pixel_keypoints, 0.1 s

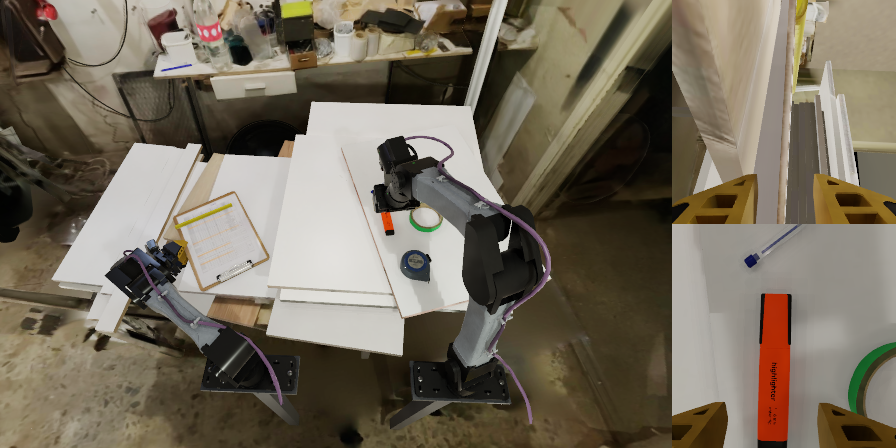R 141 -54 927, -3 16 99, 99 -12 5, 40. L -491 73 1166, 55 -67 49, -1 -60 -80, 25. Camera 849, 0 -56 -83

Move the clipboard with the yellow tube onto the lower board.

R564449495542467496567463496 L321574501347527499353540506
